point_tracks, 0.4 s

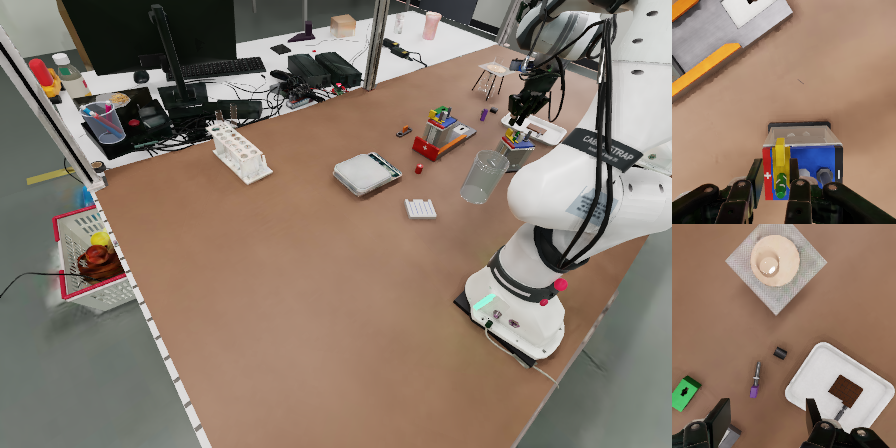R 735 -727 1202, -8 66 75, 98 18 -5, 66. L 601 -341 1043, -10 65 76, 97 -9 20, 26. Camera 672, 8 -66 -75
0: (545.4, -2.8, 1.113)
1: (516.0, 33.1, 1.205)
2: (538.8, 36.4, 1.200)
10: (537.3, 86.2, 0.952)
11: (522.2, 121.3, 1.048)
12: (510.5, 121.7, 1.038)

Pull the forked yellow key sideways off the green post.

0: (545.4, -2.8, 1.113)
1: (515.9, 33.1, 1.205)
2: (538.8, 36.3, 1.200)
10: (537.4, 85.1, 0.954)
11: (522.8, 120.3, 1.049)
12: (511.1, 120.9, 1.040)
